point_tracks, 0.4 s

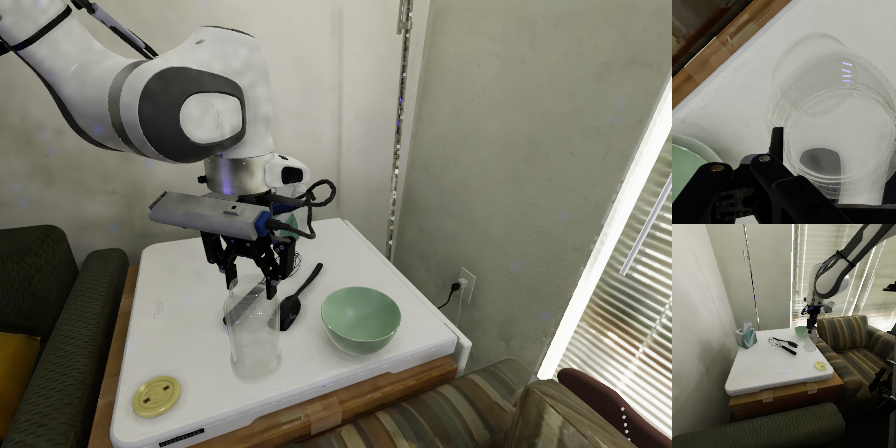R -131 100 512, -4 90 42, -95 -17 27, 66. Camera 484, 4 -90 -44
0: (245.4, 217.8, 0.461)
1: (276.6, 294.8, 0.500)
2: (227.8, 282.6, 0.524)

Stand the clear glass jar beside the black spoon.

0: (251.6, 216.0, 0.468)
1: (270.0, 288.3, 0.515)
2: (244.2, 281.9, 0.527)
